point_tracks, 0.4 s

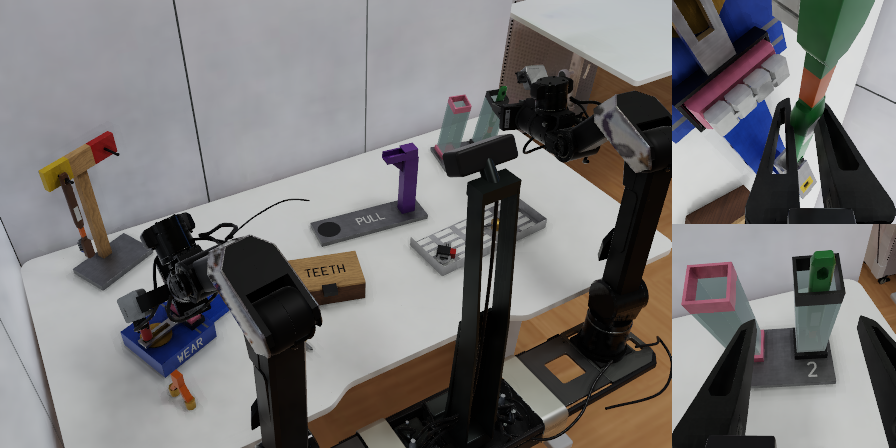R 365 -250 1422, -24 -43 87, 97 -14 19, 59. L -269 108 1148, -34 15 93, -41 -91 0, 15. Camera 922, -1 -76 -65
0: (537.7, 122.4, 1.318)
1: (492.0, 107.3, 1.415)
2: (526.7, 103.3, 1.430)
10: (187.2, 282.4, 1.036)
11: (173.7, 278.3, 1.148)
12: (182.2, 296.9, 1.148)

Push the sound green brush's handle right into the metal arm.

0: (541.0, 121.4, 1.329)
1: (494.9, 103.1, 1.421)
2: (529.5, 98.3, 1.437)
10: (187.3, 282.6, 1.037)
11: (175.6, 282.4, 1.148)
12: (180.4, 293.1, 1.148)
